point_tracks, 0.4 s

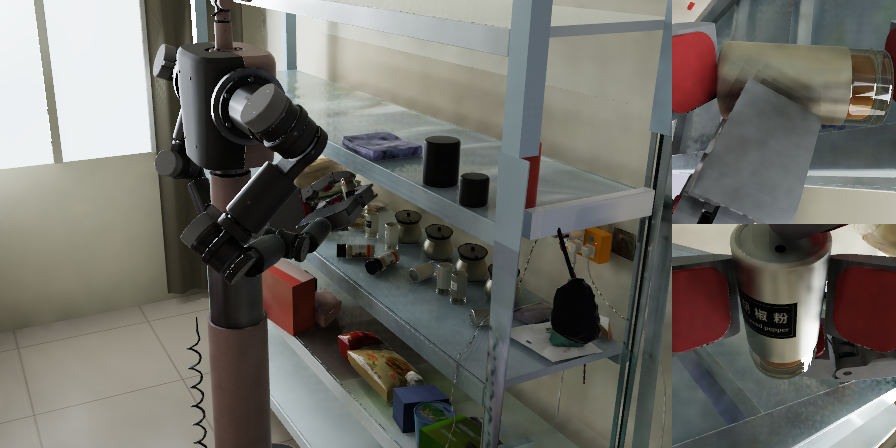R 45 -79 2116, 29 -32 90, -88 29 39, 8. L 51 -76 2112, 87 -28 -41, -19 -95 24, 67. Base. Camera 869, 0 -94 -34
0: (339.9, 208.3, 2.008)
1: (357.3, 193.1, 2.111)
2: (348.0, 196.3, 2.121)
10: (316.8, 208.9, 2.162)
11: (351.7, 180.8, 2.123)
12: (358.2, 211.3, 2.102)
base: (0.000, 0.000, 0.000)

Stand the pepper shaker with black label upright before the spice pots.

0: (339.7, 208.6, 2.008)
1: (355.8, 194.0, 2.113)
2: (349.2, 196.2, 2.120)
10: (316.3, 208.6, 2.160)
11: (349.7, 173.8, 2.126)
12: (359.1, 217.6, 2.095)
